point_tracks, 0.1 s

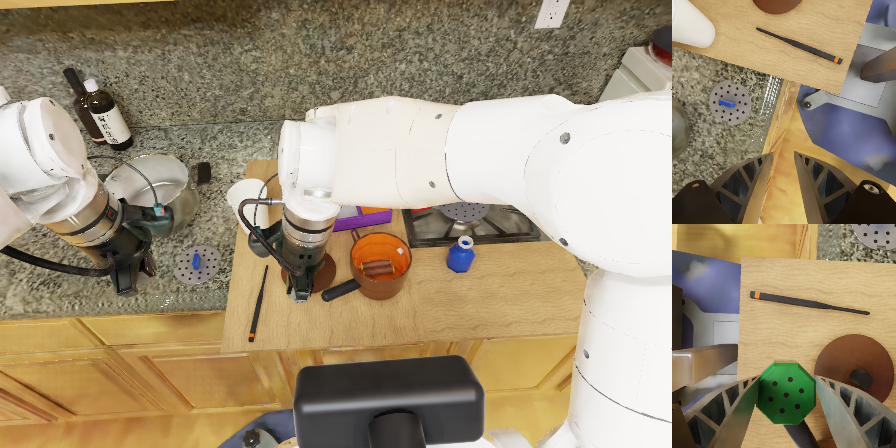R -65 103 695, -19 63 75, -8 -78 63, 43. L -285 74 623, 5 51 86, 34 80 -49, 17. Camera 722, -3 -65 -76
0: (308.3, 242.7, 0.605)
1: (298.8, 300.7, 0.675)
2: (297.8, 268.8, 0.715)
10: (108.8, 234.2, 0.520)
11: (151.7, 282.5, 0.614)
12: (149.0, 261.7, 0.632)

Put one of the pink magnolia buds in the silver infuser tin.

0: (315.2, 220.8, 0.586)
1: (305.6, 273.1, 0.669)
2: (303.3, 263.2, 0.681)
10: (108.9, 234.3, 0.520)
11: (151.8, 282.7, 0.614)
12: (149.1, 261.7, 0.633)
